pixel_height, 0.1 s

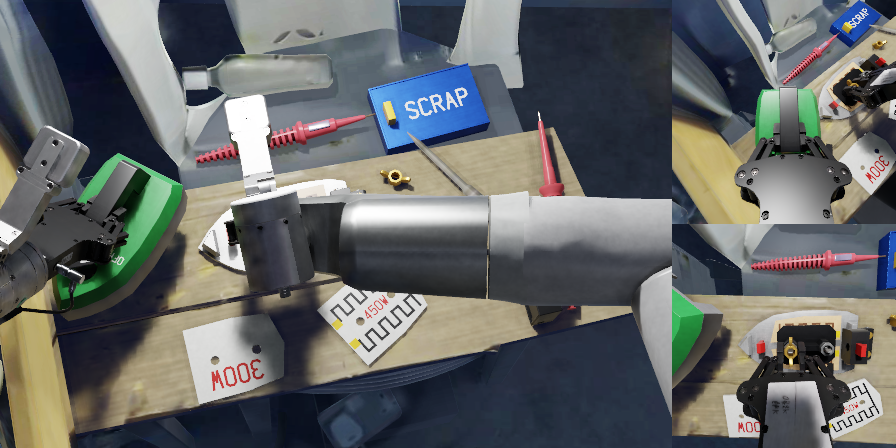R -79 1004 352, -10 91 41, 97 1 23, 18. L -243 928 332, 33 71 62, 89 0 -46, 22. Camera 1119, 0 95 33, 100 0 0

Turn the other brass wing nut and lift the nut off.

R266220115500500500482 L103214191500500500478
